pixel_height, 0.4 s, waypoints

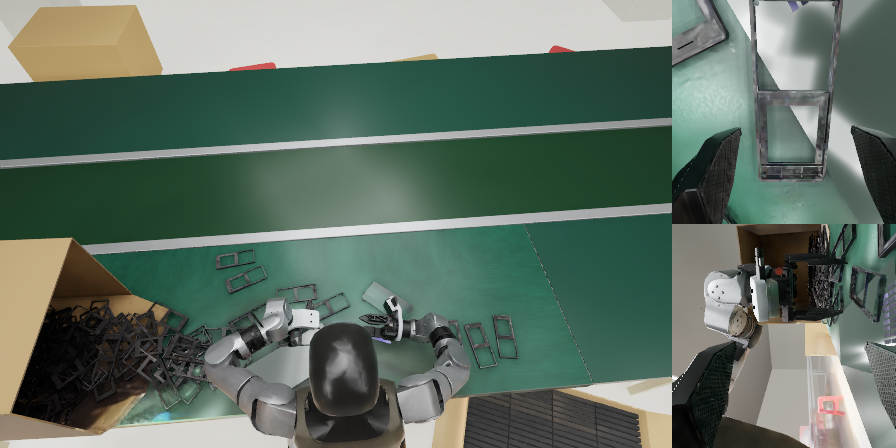R 59 1028 374, -99 -8 9, -8 99 -7, 71. L -128 1077 365, 14 99 -1, 4 -2 -100, 62. Camera 1117, -1 82 57, 100 1 0

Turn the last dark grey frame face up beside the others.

R362324089500500500501 L294337016500500504501
